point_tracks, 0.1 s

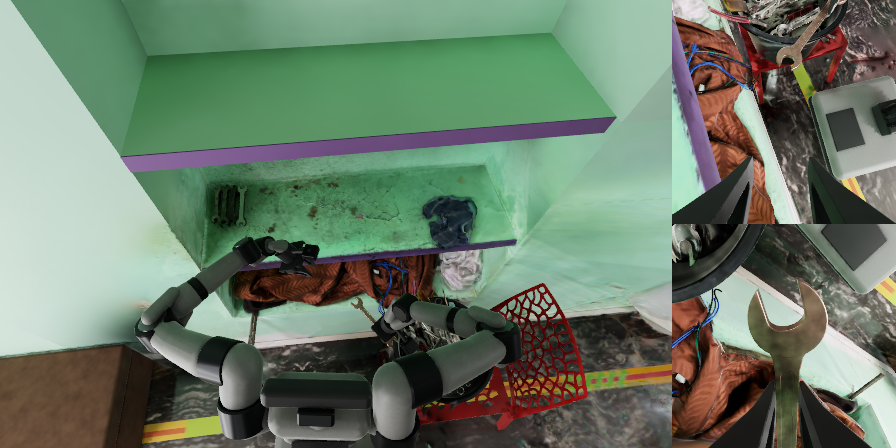R 157 356 1226, -11 47 87, -74 54 -39, 14. L -83 146 1172, 62 55 56, -27 82 -51, 35. Camera 1121, 0 -54 -84
0: (391.8, 321.9, 1.122)
1: (386.5, 327.2, 1.233)
2: (379.5, 333.8, 1.220)
10: (284.1, 250.5, 1.105)
11: (307.5, 277.4, 1.158)
12: (312.8, 262.3, 1.186)

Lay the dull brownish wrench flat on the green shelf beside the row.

0: (379.1, 310.4, 1.107)
1: (371.7, 316.4, 1.217)
2: (367.8, 320.6, 1.209)
10: (301.7, 254.5, 1.123)
11: (319.0, 285.3, 1.170)
12: (327.9, 271.2, 1.196)
